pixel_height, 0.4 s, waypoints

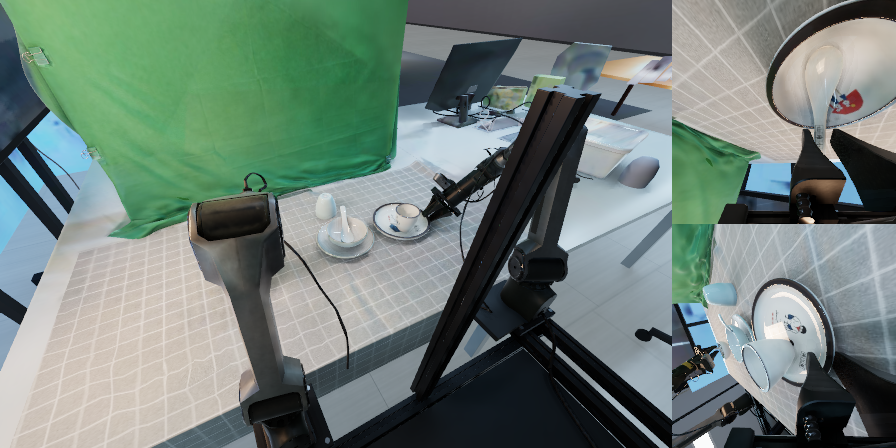R 305 567 726, -68 73 -7, 73 68 4, 26. L -277 530 478, -50 87 7, -3 6 -100, 29. Camera 602, 0 64 77, 100 0 0

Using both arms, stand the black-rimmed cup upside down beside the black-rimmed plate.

R435202076494516500540 L246247116514499490557
